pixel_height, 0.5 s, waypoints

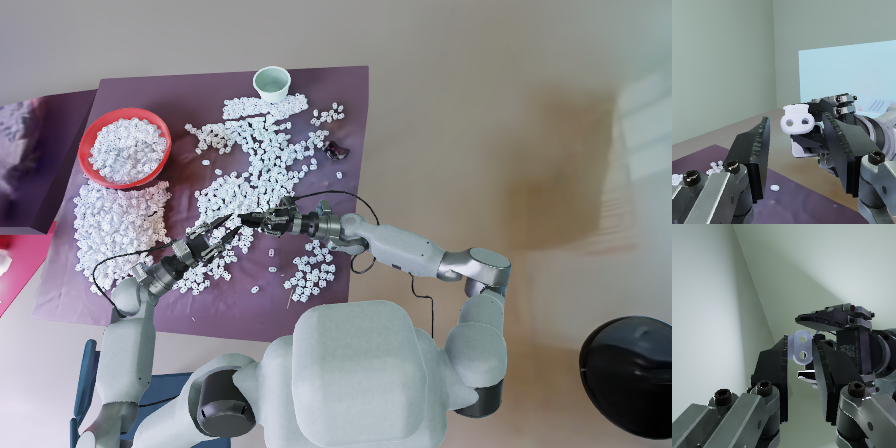R -239 1065 339, -92 -38 -4, -35 88 -32, 18. L -255 1064 331, 80 -12 59, 59 -5 -81, 34. Camera 1345, -1 96 29, 100 1 0

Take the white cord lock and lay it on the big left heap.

R241219280500500500486 L235222282500500500477
